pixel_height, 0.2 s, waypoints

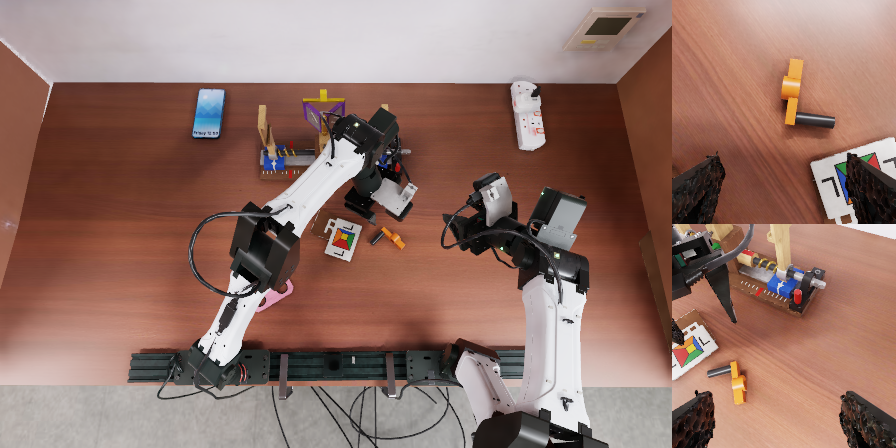R 246 692 256, -44 64 63, 85 8 51, 62. L 101 786 296, 36 90 -25, -62 2 -79, 64. Camera 903, 0 95 31, 100 0 0

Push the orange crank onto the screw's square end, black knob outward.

R461212210499501499499 L389218093503511505501
